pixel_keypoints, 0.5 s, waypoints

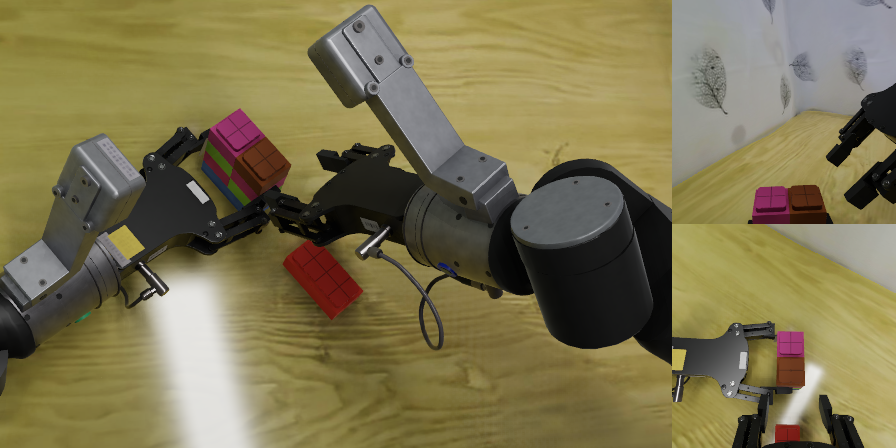R -22 -31 679, -60 -18 78, 71 -57 41, 47. L -82 -45 731, 67 -50 55, 67 74 -13, 63. Camera 713, 23 -36 -90

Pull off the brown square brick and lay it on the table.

R532450547404452541470379542 L284532500417447504384390497
